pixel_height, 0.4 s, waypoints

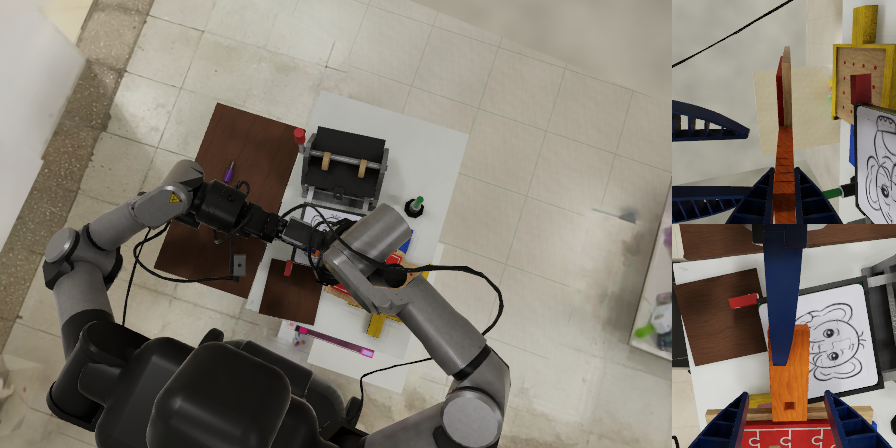R -20 1035 130, -23 97 11, 40 0 92, 49. L -58 1062 146, 88 27 -39, -24 96 11, 12. Camera 1245, 0 98 18, 100 0 0

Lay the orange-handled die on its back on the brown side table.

R324252186501499500499 L309248183500500500488
